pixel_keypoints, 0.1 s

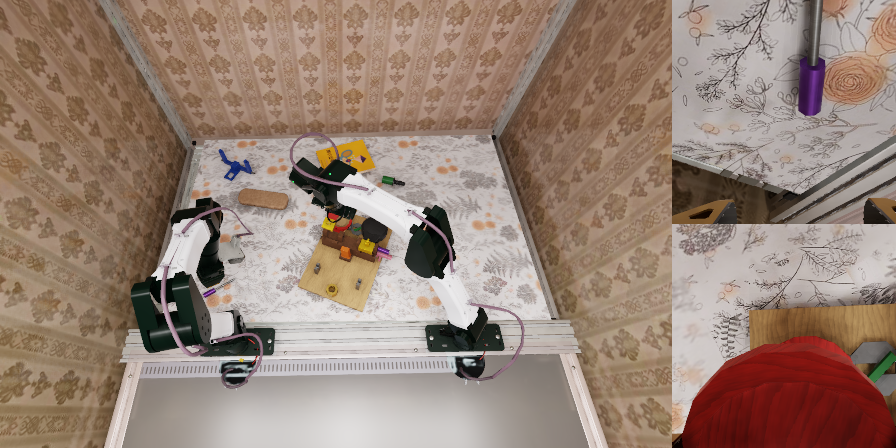R 5 -59 949, 13 5 99, 92 35 -14, 67. L -356 138 912, -30 61 73, 57 73 -38, 42. Camera 958, -3 -49 -87

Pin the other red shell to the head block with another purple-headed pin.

R497466528497474522512481525 L368544499377595500367565507
